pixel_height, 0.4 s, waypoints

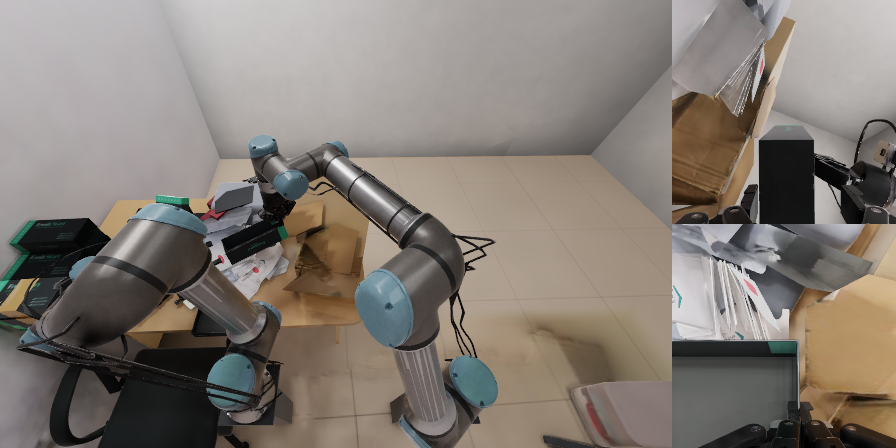R -184 706 591, 1 100 0, 85 -1 53, 3. L -388 732 481, 85 -1 53, -21 -93 31, 66. Camera 987, 1 77 64, 100 -1 0

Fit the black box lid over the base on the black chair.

R281222281500500500497 L226251247500499495499
